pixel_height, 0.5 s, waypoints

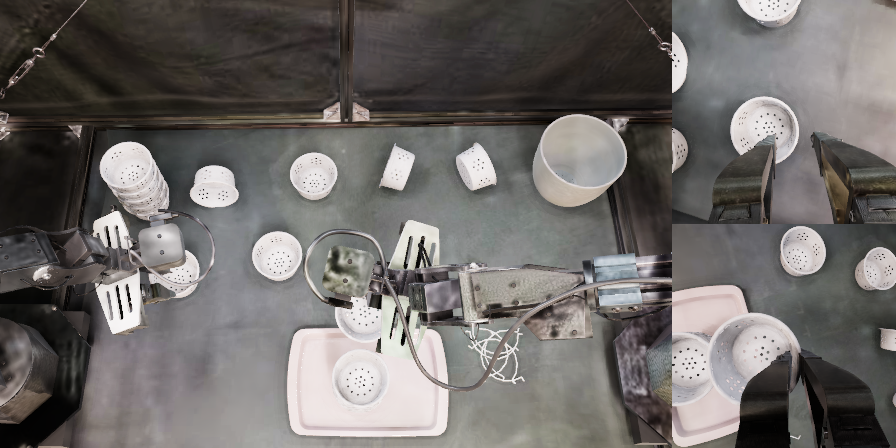R 37 787 255, -40 86 31, 23 -23 95, 2. L -244 868 289, 41 90 16, 26 6 -96, 28. Camera 955, -1 92 40, 100 1 0

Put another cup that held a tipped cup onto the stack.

R371291168500499501498 L167283081499499502501
